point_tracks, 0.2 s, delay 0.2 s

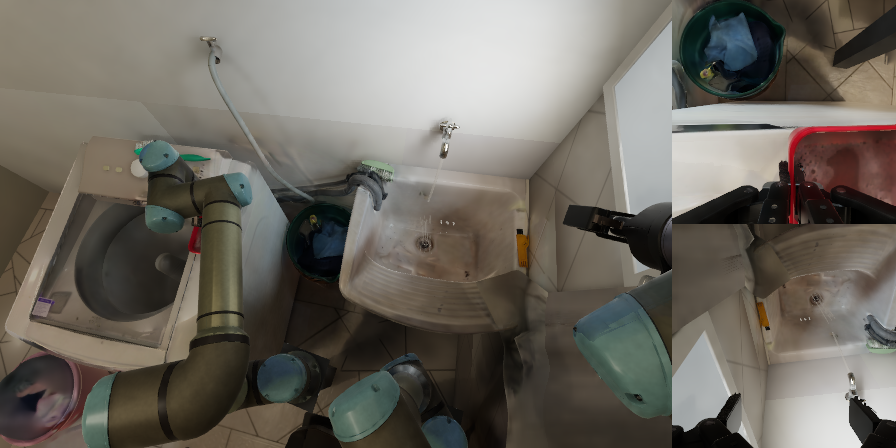R 384 4 489, 21 -7 97, -94 -28 19, 87. L -362 -19 1034, 9 42 90, -19 90 -40, 5. Camera 1525, -10 -39 -92
0: (668.5, 236.1, 0.372)
1: (649.3, 237.9, 0.479)
2: (566.9, 216.8, 0.499)
10: (196.6, 198.1, 0.925)
11: (213.5, 221.4, 1.029)
12: (216.2, 214.0, 1.039)

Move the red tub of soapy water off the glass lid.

0: (668.3, 236.3, 0.372)
1: (649.3, 238.0, 0.479)
2: (566.4, 216.9, 0.499)
10: (199.0, 200.9, 0.939)
11: (215.8, 223.0, 1.043)
12: (218.0, 217.1, 1.051)
